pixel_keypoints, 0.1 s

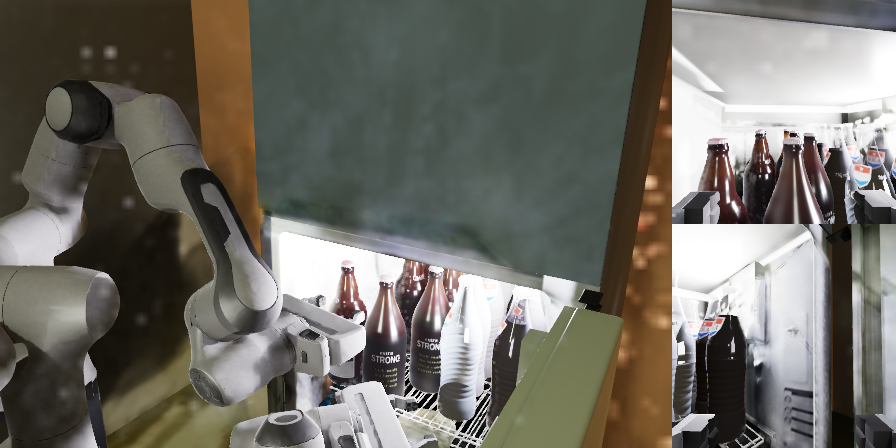R 130 310 838, 98 -9 16, 18 30 -94, 78. L 3 151 961, 67 -30 67, 74 21 -64, 77. Camera 684, 0 -95 -31

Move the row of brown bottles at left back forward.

done
